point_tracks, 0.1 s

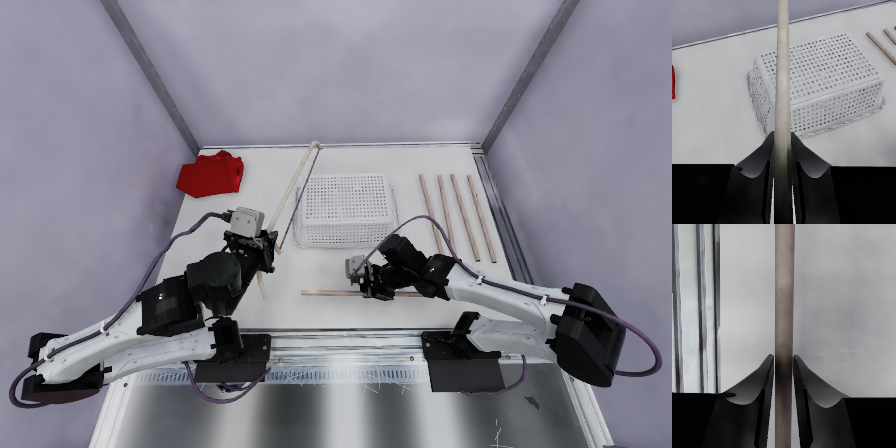R 79 185 787, -70 37 61, -1 -86 51, 14. L -138 20 623, 31 -71 63, 95 26 -17, 10. Camera 860, -2 -51 -86
0: (402.5, 281.3, 0.714)
1: (365.7, 298.4, 0.778)
2: (364.9, 286.2, 0.796)
10: (243.2, 280.1, 0.548)
11: (278.1, 235.3, 0.621)
12: (265.3, 231.5, 0.626)

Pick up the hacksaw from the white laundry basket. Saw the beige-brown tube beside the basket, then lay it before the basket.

0: (400.2, 287.5, 0.751)
1: (365.8, 301.6, 0.820)
2: (365.3, 294.7, 0.830)
10: (243.3, 280.2, 0.548)
11: (276.0, 234.7, 0.622)
12: (267.5, 232.2, 0.625)
